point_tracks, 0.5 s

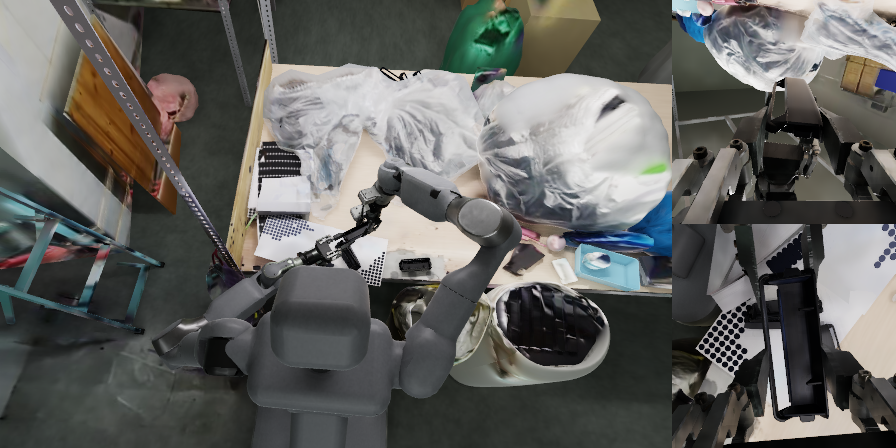R 89 24 1304, -27 56 78, -50 -78 39, 42. L 47 50 1298, 87 -43 26, -50 -71 49, 40. Camera 1342, 2 -46 -89
0: (372.5, 210.8, 1.210)
1: (365.4, 237.5, 1.291)
2: (356.3, 223.9, 1.316)
10: (319.6, 253.2, 1.267)
11: (344.8, 232.0, 1.313)
12: (353.5, 244.3, 1.283)

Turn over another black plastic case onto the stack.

0: (372.5, 210.8, 1.210)
1: (364.8, 236.7, 1.293)
2: (356.8, 224.7, 1.314)
10: (319.6, 253.1, 1.267)
11: (343.2, 229.7, 1.319)
12: (355.1, 246.6, 1.278)
